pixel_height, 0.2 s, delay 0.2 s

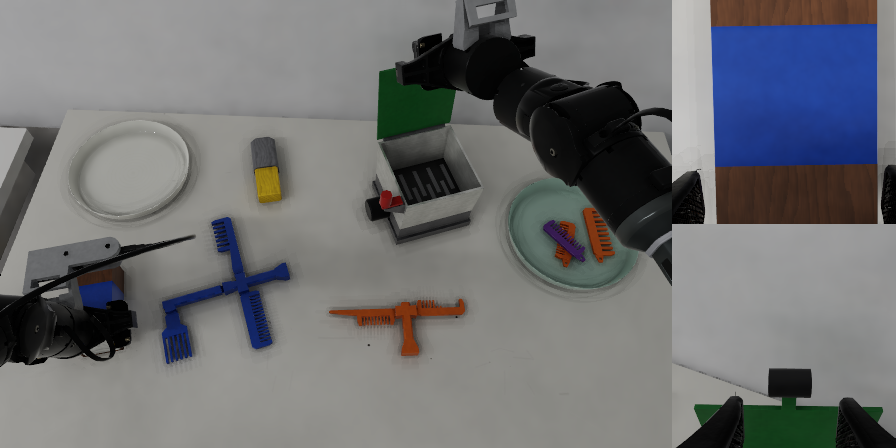R 116 419 474, -24 53 81, 96 0 29, 41. L -308 653 221, -5 95 29, 98 -1 20, 76. Camera 688, 0 86 51, 100 0 0

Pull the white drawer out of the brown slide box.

R439050268500500500501 L093336033500500500496
